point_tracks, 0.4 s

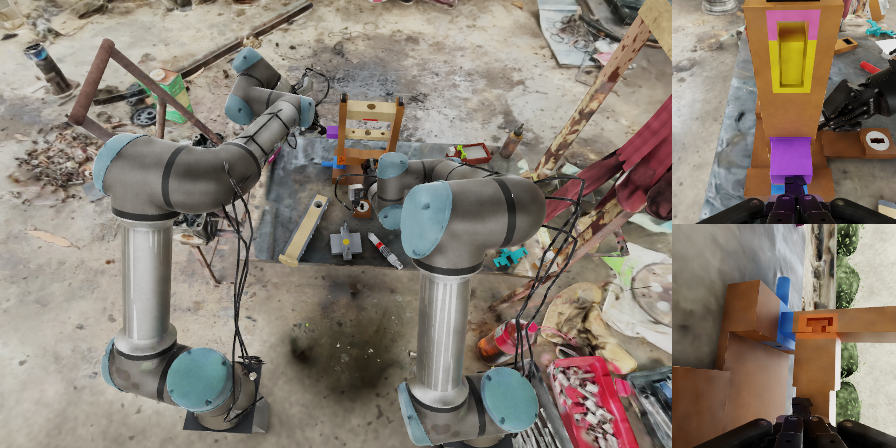R 96 -190 1252, -19 -56 81, -3 -82 -58, 0. L -43 -290 1181, 62 44 65, -6 85 -52, 2. Camera 1015, 2 -54 -84
0: (374.7, 183.9, 1.155)
1: (364.9, 169.4, 1.258)
2: (365.0, 163.8, 1.246)
10: (295.4, 106.2, 1.104)
11: (321.9, 133.4, 1.176)
12: (322.4, 128.3, 1.187)

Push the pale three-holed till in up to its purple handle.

0: (374.7, 184.0, 1.155)
1: (364.9, 169.3, 1.258)
2: (365.0, 163.8, 1.246)
10: (294.9, 105.8, 1.103)
11: (321.0, 136.7, 1.167)
12: (322.2, 124.6, 1.195)
